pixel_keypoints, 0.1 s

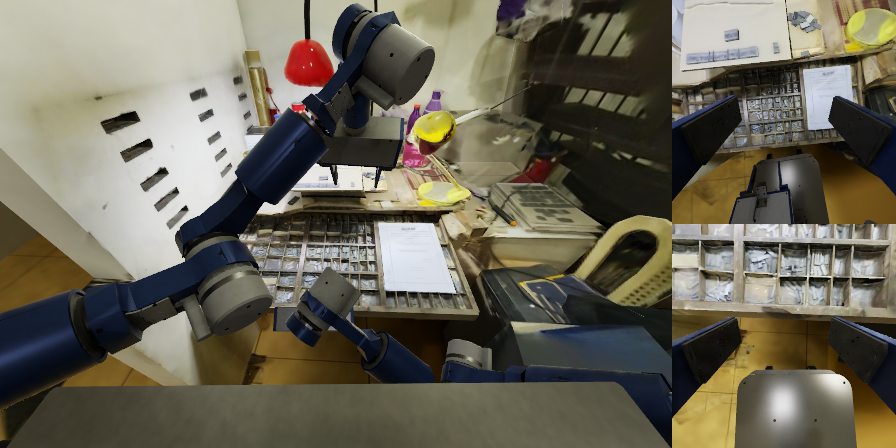R -42 233 602, 1 29 96, 100 -1 0, 86. L 46 -104 532, 9 32 94, 99 9 -12, 86. Base. Head 0 42. Camera 513, -1 -75 -66

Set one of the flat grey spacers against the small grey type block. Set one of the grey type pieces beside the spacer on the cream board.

R480638500464632500504631500 L520385500 B510499500
